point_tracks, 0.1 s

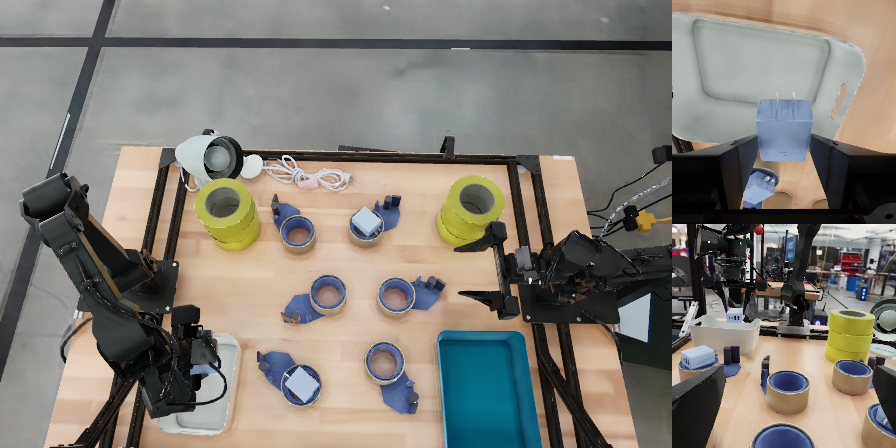R 243 89 871, -100 2 -1, -2 -93 36, 80. L -258 267 883, 27 38 89, -8 -91 41, 45. Camera 1040, 0 -42 -91
0: (525.2, 269.1, 0.872)
1: (466.1, 296.4, 0.853)
2: (459.6, 245.9, 0.889)
10: (166.0, 354.2, 0.776)
11: (203.7, 344.8, 0.896)
12: (202.3, 379.2, 0.869)

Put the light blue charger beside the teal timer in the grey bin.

0: (525.1, 269.1, 0.872)
1: (466.1, 296.4, 0.853)
2: (459.5, 245.9, 0.889)
10: (172.3, 360.8, 0.804)
11: (207.4, 362.3, 0.915)
12: (207.0, 372.7, 0.907)
